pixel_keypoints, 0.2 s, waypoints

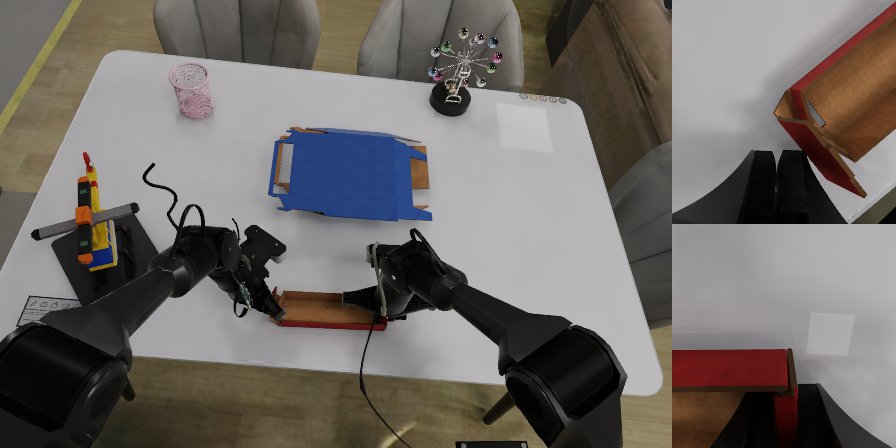R 87 167 835, -8 51 86, 100 6 6, 9. L -135 134 798, 17 47 86, 74 52 -43, 0. Camera 814, 9 -51 -86

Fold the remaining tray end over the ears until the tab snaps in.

R559597500541634500552635500 L405571493429616495418611490
